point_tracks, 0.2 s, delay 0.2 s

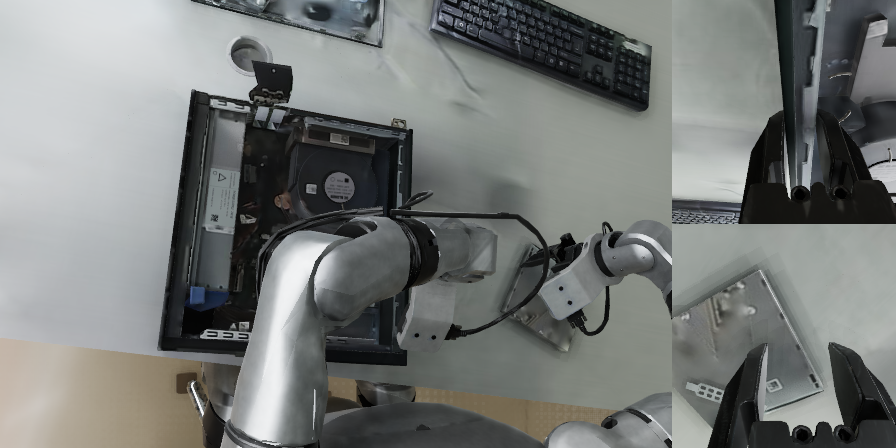R 294 78 765, -45 29 85, -52 -85 1, 40. L 83 43 675, -25 7 97, -96 -11 -24, 19. Camera 700, 30 -20 -93
0: (607.7, 258.0, 0.664)
1: (545.8, 294.2, 0.765)
2: (524.4, 259.7, 0.765)
10: (440.3, 255.6, 0.559)
11: (385.4, 255.2, 0.670)
12: (413.4, 258.1, 0.680)

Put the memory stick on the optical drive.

0: (587.8, 249.3, 0.670)
1: (515.0, 291.5, 0.755)
2: (498.5, 244.8, 0.760)
10: (443.9, 250.8, 0.550)
11: (395.9, 249.9, 0.664)
12: (410.5, 251.2, 0.669)
